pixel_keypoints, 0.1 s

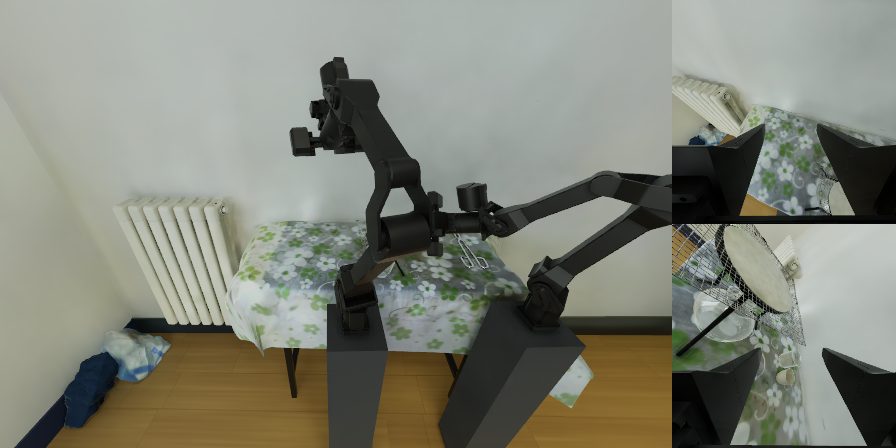R 234 5 763, -76 5 64, 6 -99 15, 70. L -31 -192 654, -25 10 96, 95 -14 26, 60. Camera 520, 0 -87 -49

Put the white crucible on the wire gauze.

R610497540570523530574481554 L500362500503392500474394500
